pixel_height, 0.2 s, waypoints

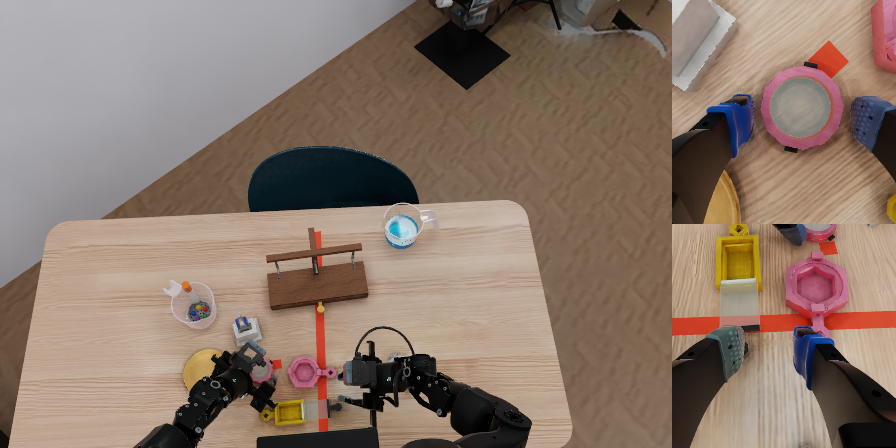R 2 1227 232, -79 62 0, 0 1 100, 34. L -177 1285 278, 33 83 45, 80 0 -59, 65. Camera 1299, -1 90 44, 100 1 0

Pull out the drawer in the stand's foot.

R341380072497516499501 L256371041500500500501
